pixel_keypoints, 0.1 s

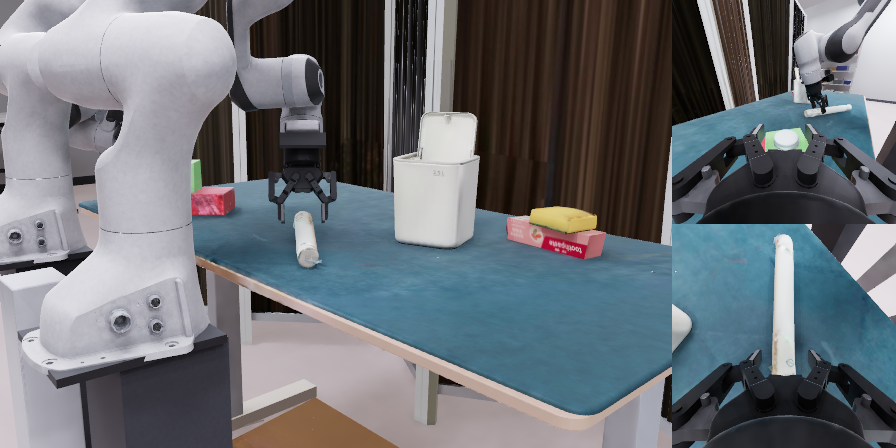R -67 -12 1328, 2 99 -15, -100 1 -8, 73. L -367 -169 1558, 96 22 -19, -24 22 -95, 64. Camera 324, 0 -97 -22

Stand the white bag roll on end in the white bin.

R466412504489498506447499507 L301365496337382493355377497
